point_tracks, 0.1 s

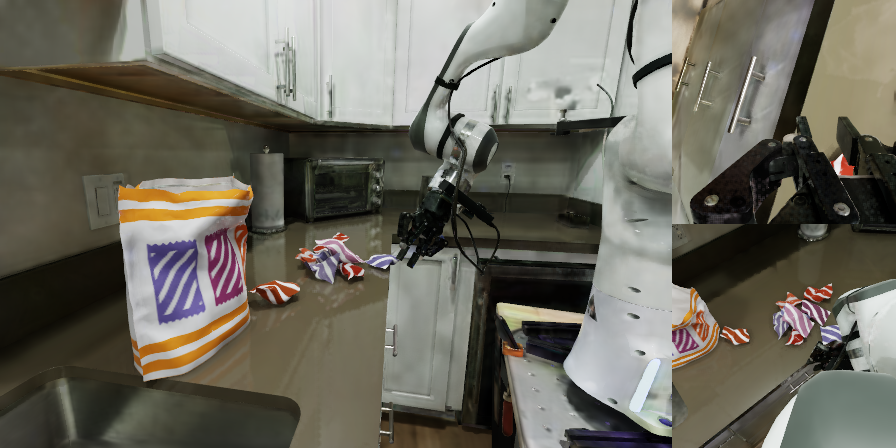R 162 80 749, -53 84 -9, -80 -53 -26, 28. Camera 308, 1 -98 -21
0: (432.9, 215.0, 0.760)
1: (414.3, 264.2, 0.755)
2: (398.7, 253.6, 0.743)

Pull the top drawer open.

0: (433.4, 229.7, 0.796)
1: (414.6, 276.3, 0.786)
2: (399.4, 265.2, 0.776)
